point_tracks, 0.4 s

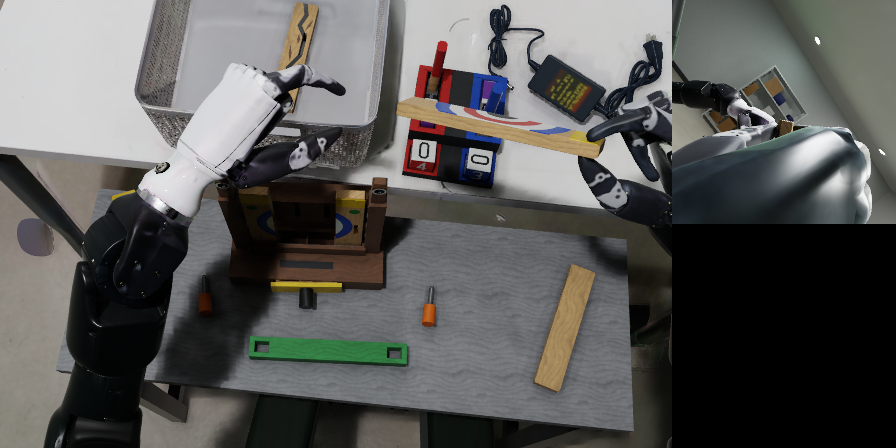R 196 -60 582, -94 1 -34, 20 -80 -57, 12, tips -29 91 165, -31 130 175, -32 98 117, -51 101 113, -69 103 108. L 2 -99 655, 91 -11 39, 5 -93 -38, 28, tips -12 97 168, -14 144 179, 0 104 118, 20 108 119, 38 109 119. Camera 875, 0 -36 -93
0: (703.5, 151.6, 0.622)
1: (577.4, 164.6, 0.591)
2: (593.4, 129.5, 0.572)
3: (-0.029, 0.091, 0.165)
4: (-0.031, 0.130, 0.175)
5: (-0.032, 0.098, 0.117)
6: (-0.051, 0.101, 0.113)
7: (-0.069, 0.103, 0.108)
10: (204.7, 119.3, 0.608)
11: (339.4, 84.6, 0.646)
12: (336.7, 138.2, 0.664)
13: (-0.012, 0.097, 0.168)
14: (-0.014, 0.144, 0.179)
15: (0.000, 0.104, 0.118)
16: (0.020, 0.108, 0.119)
17: (0.038, 0.109, 0.119)

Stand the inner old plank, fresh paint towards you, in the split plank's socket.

0: (701.9, 151.3, 0.622)
1: (579.6, 158.9, 0.586)
2: (589.5, 136.9, 0.575)
10: (253.1, 109.5, 0.594)
11: (394.4, 80.4, 0.625)
12: (385.8, 142.3, 0.646)
